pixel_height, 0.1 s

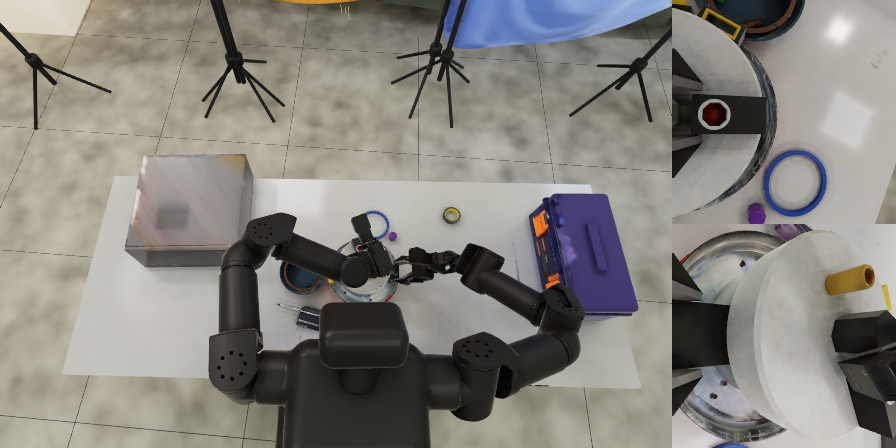R 204 1297 364, -71 70 4, 5 0 100, 52. L 81 1214 390, -14 94 31, 93 1 37, 34. Camera 1404, 0 92 38, 100 0 0

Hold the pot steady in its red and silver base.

R398272107500500500459 L363257191500499499466
